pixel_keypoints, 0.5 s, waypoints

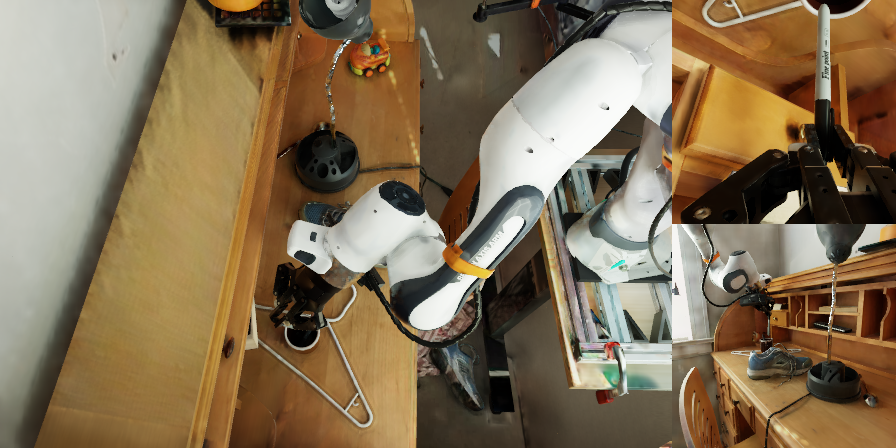R -101 167 839, -58 59 56, 52 80 -31, 13. Camera 1052, -2 -44 -90

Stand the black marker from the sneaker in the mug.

R485594567447637559453650564
